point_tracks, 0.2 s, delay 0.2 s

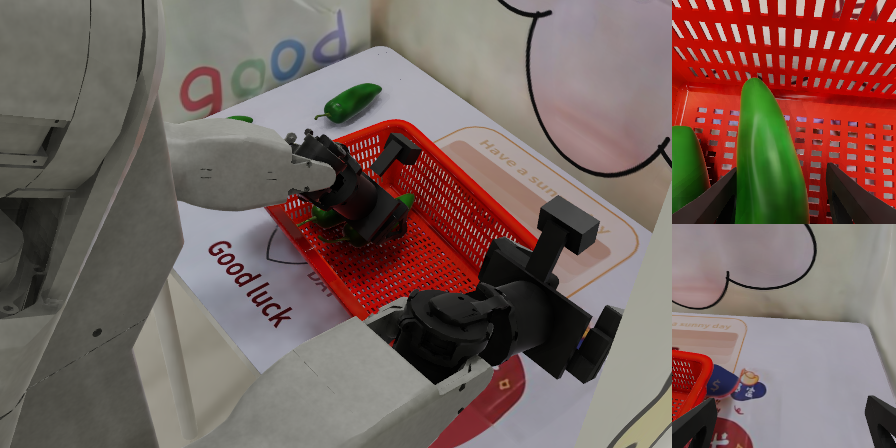R 225 64 795, 71 -14 69, 65 52 -56, 89. L 72 -4 1212, 48 31 82, 60 56 -57, 52. Base. Head 0 61. Camera 870, 0 -72 -70
0: (504.5, 321.6, 0.712)
1: (533.8, 261.7, 0.826)
2: (628.6, 327.9, 0.764)
10: (347.5, 192.0, 1.114)
11: (403.8, 235.7, 1.192)
12: (371.4, 207.3, 1.233)
base: (0.000, 0.000, 0.000)
head: (0.000, 1.073)

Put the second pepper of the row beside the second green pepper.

0: (504.5, 321.7, 0.713)
1: (533.8, 261.7, 0.826)
2: (628.6, 327.8, 0.764)
10: (349.2, 192.1, 1.113)
11: (402.1, 232.8, 1.195)
12: (376.3, 210.1, 1.227)
